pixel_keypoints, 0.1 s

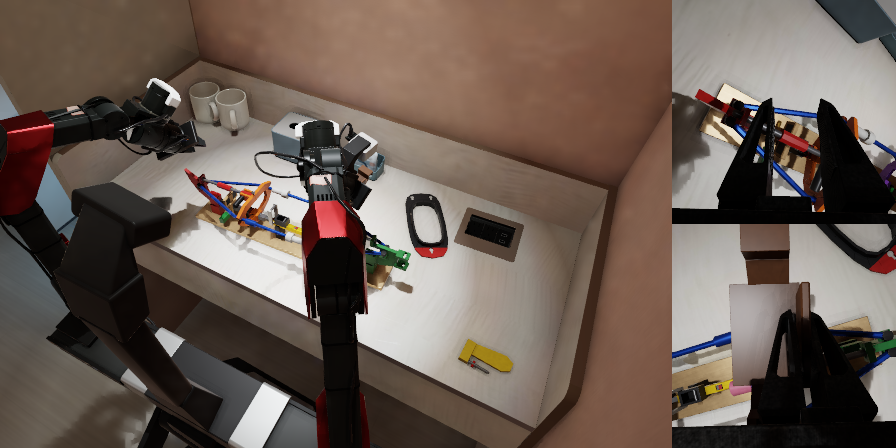R 42 -69 938, 39 5 92, 76 56 -35, 5. L -309 -173 1036, 33 1 94, 90 -32 -31, 24. Camera 854, 0 -67 -74

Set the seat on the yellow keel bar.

R481441517500448516507454519 L326369500371379500355390500
